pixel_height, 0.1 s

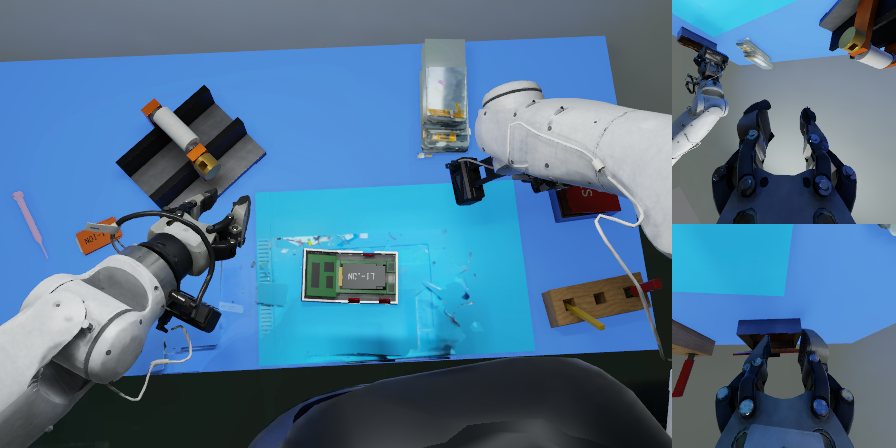R 319 945 338, 38 92 12, -17 -5 98, 39. L -135 760 221, 43 60 67, -89 15 44, 37. Camera 1005, 0 97 25, 100 0 0

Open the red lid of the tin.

R547162079502499507501 L228206245500500500498
